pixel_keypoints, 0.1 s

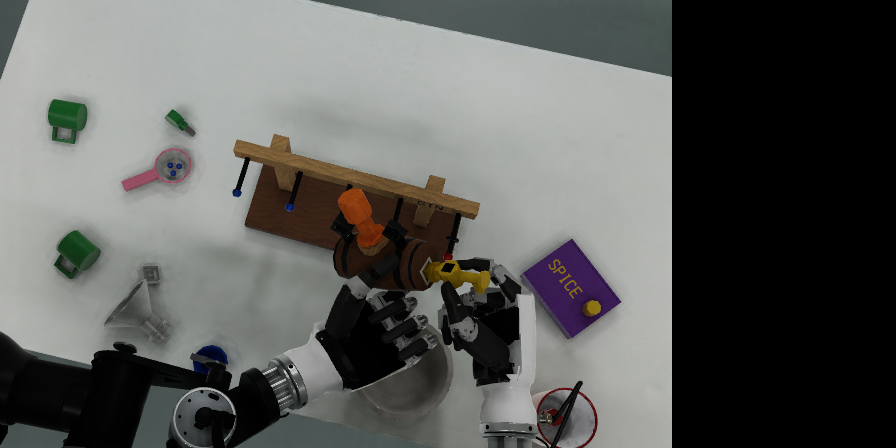R 112 49 751, -43 -70 -56, 52 -70 48, 19, tips -57 134 162, -66 176 181, -59 123 127, -78 125 114, -99 131 105. L 71 43 777, 49 -83 -28, 62 11 77, 52, tips 5 108 197, 4 192 200, 20 129 150, 41 136 144, 62 141 138. Camera 1002, 0 -24 -97

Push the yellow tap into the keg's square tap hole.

R650690506604588513614565501t500500500i500500500 L512705500577565477565563524t500500500i500500500
